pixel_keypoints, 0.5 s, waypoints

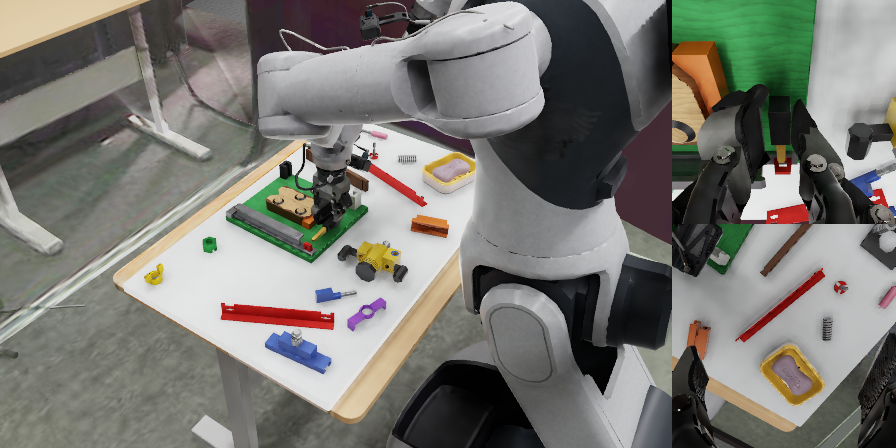R 120 -305 1340, -42 70 58, -1 -64 77, 109. L -9 -7 1329, -1 77 64, 81 38 -45, 14. Camera 883, 0 -77 -64

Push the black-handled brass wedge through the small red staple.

R583214500558308502553268498 L493431498497503501489497497
